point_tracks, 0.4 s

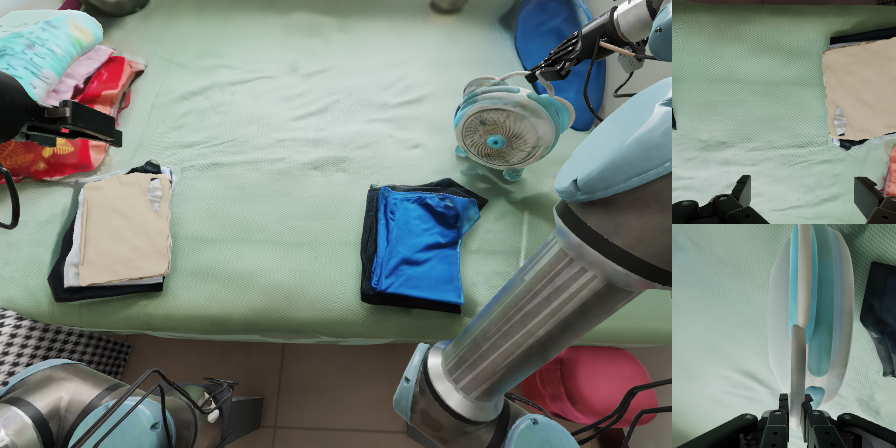R 455 -344 723, -40 10 91, -53 79 -31, 13. L -346 -117 437, 2 1 100, -100 0 2, 88. Camera 799, 0 -47 -88
0: (593.4, 41.9, 0.614)
1: (536.0, 69.9, 0.728)
2: (531.3, 79.0, 0.718)
10: (-8.5, 106.6, 0.317)
11: (49.7, 140.0, 0.438)
12: (125.8, 139.8, 0.436)

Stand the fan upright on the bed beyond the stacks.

0: (531.6, 14.1, 0.595)
1: (479.7, 50.3, 0.705)
2: (477.2, 56.3, 0.698)
